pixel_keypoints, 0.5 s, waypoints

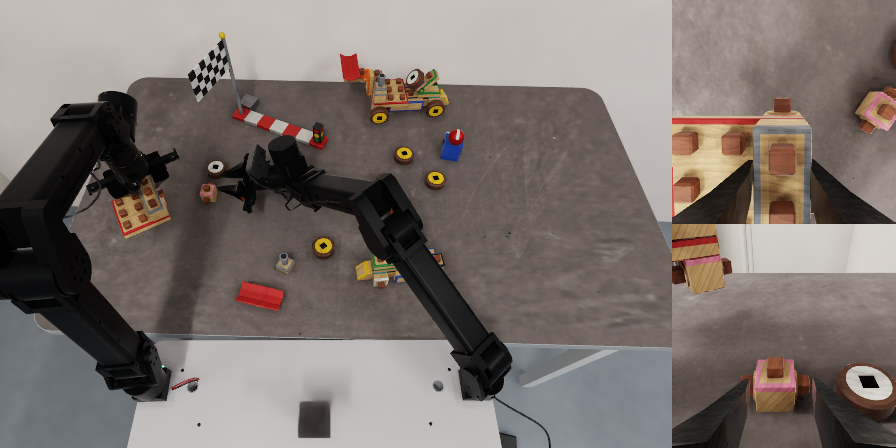R -262 -98 964, -96 6 26, 8 -85 51, 36. L -392 -75 847, -13 31 94, 87 -42 26, 31. Camera 836, 1 -52 -86

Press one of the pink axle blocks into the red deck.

R436434505387455505391429501 L292408500317443495307449504
